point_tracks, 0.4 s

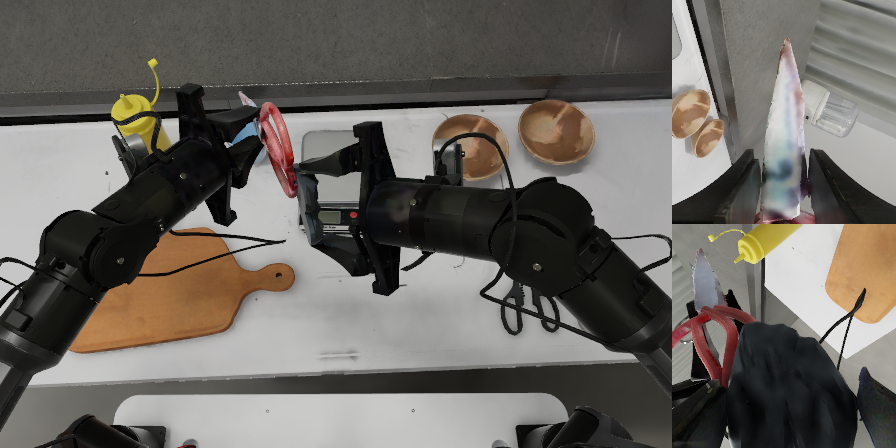R -17 -19 540, -77 -11 63, 14 93 34, 74. L -94 -107 603, 51 -58 63, -8 -77 -64, 27. Camera 863, -1 -39 -92
0: (423.8, 217.0, 0.465)
1: (310.8, 159.0, 0.524)
2: (325.6, 247.6, 0.556)
10: (176.5, 185.8, 0.527)
11: (247.6, 108.5, 0.588)
12: (255.3, 145.7, 0.618)

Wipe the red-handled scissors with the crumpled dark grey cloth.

0: (417.3, 210.5, 0.491)
1: (316.0, 179.4, 0.562)
2: (324.5, 227.5, 0.577)
10: (176.2, 185.2, 0.527)
11: (249.7, 119.0, 0.597)
12: (253.0, 134.8, 0.610)
